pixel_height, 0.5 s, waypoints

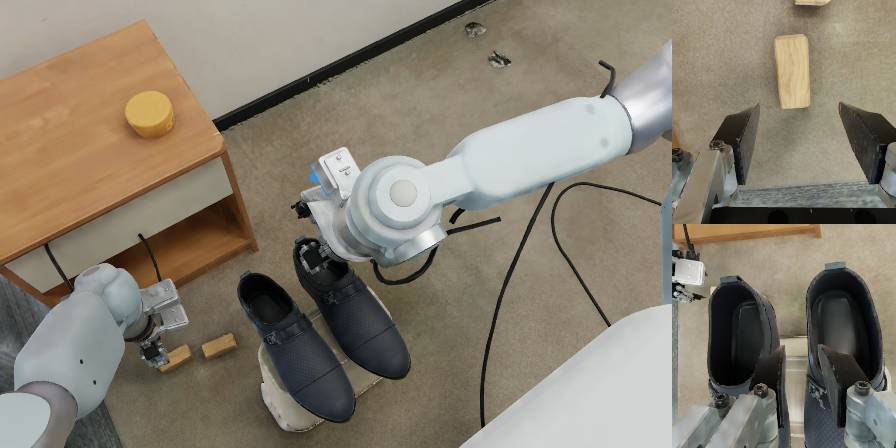R -36 780 331, -33 93 16, 80 18 57, 23. L -344 1101 281, 1 100 -1, 45 -1 -89, 52. Camera 1202, 0 89 45, 100 0 0

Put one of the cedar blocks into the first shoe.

R313262424500500500501 L164350094501491501501
